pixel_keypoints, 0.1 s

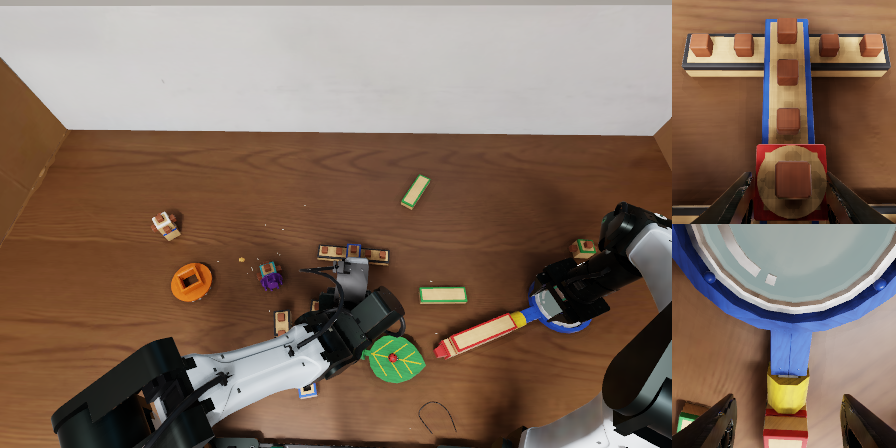R 393 154 689, -20 54 82, 36 82 -45, 48. L 28 135 721, 9 -25 96, 99 8 -7, 31. Camera 754, -2 -49 -87

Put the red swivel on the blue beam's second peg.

R755582500694595502718648498 L512641480523595482512593480
